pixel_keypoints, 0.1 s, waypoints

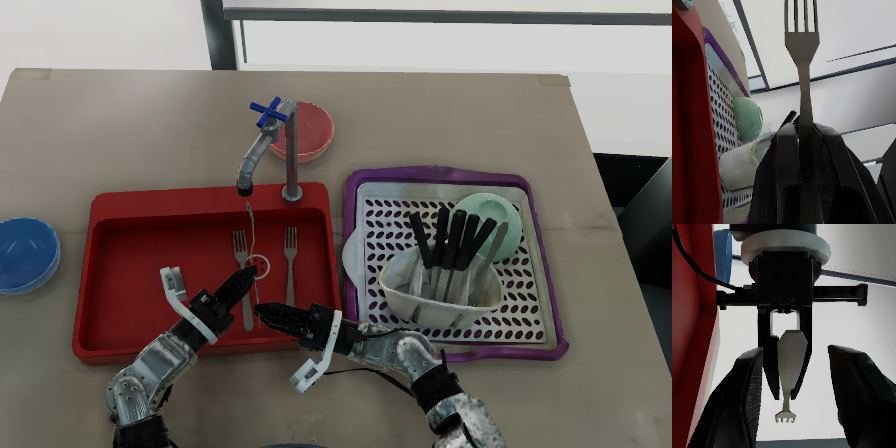R -102 121 799, -96 -29 -2, 12 -33 -93, 37. L -124 68 819, 64 -69 35, 14 -34 -93, 9. Camera 885, 6 -52 -85

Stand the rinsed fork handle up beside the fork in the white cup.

R503663500421632502420620497 L352666500414569505414574495
